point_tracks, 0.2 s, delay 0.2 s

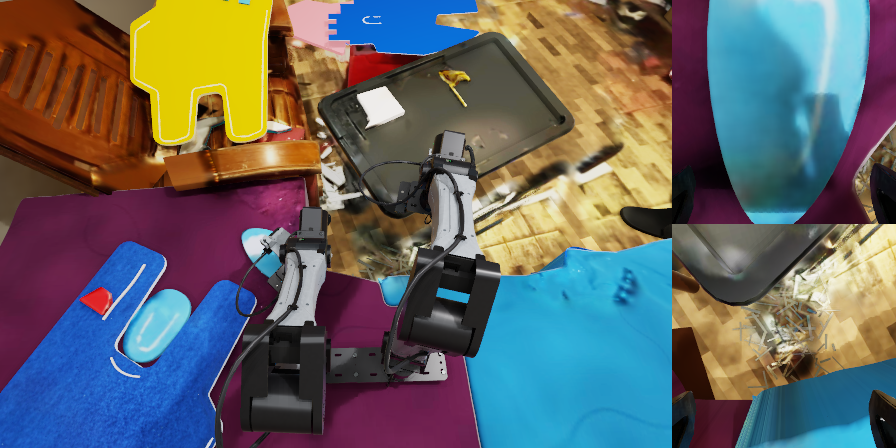R 209 -34 823, 9 18 98, 97 20 -13, 98. L -95 112 846, -29 24 93, 64 -67 37, 97. Camera 838, -2 -48 -88
0: (436.4, 195.9, 0.705)
1: (401.3, 204.2, 0.830)
2: (452.8, 214.0, 0.816)
10: (306.3, 264.4, 0.734)
11: (312.1, 253.7, 0.867)
12: (278.3, 289.7, 0.824)

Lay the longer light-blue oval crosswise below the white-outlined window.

0: (436.3, 195.9, 0.705)
1: (401.2, 204.2, 0.830)
2: (452.7, 214.0, 0.816)
10: (304.8, 266.2, 0.748)
11: (312.4, 256.0, 0.881)
12: (277.7, 290.6, 0.839)
